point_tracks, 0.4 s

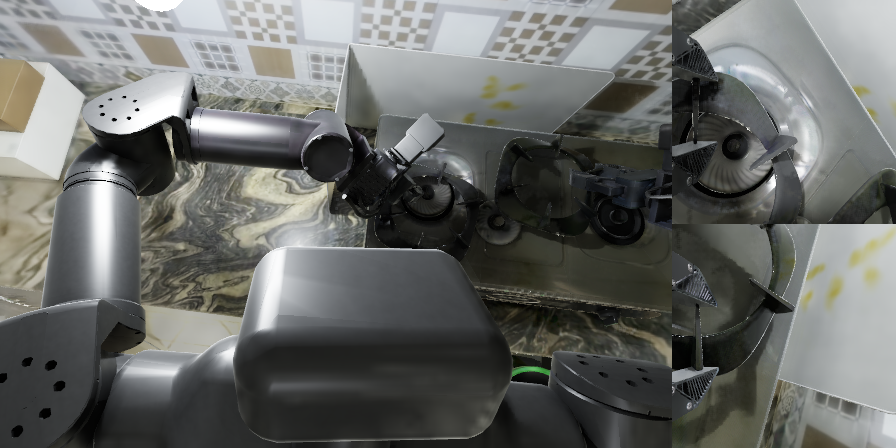R 550 -114 785, -13 -35 93, 98 -19 7, 56. L 155 -96 793, 40 -9 91, 64 74 -21, 56. Camera 959, 0 -28 -96
0: (634.3, 186.0, 0.674)
1: (568.9, 175.4, 0.782)
2: (601.0, 169.4, 0.788)
10: (392.0, 179.5, 0.684)
11: (417.3, 193.3, 0.785)
12: (394.0, 169.1, 0.801)

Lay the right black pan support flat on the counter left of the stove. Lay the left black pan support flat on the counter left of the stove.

0: (633.9, 195.4, 0.664)
1: (570.2, 182.7, 0.773)
2: (597.6, 177.1, 0.777)
10: (391.5, 183.9, 0.675)
11: (415.9, 196.9, 0.777)
12: (397.7, 175.0, 0.790)
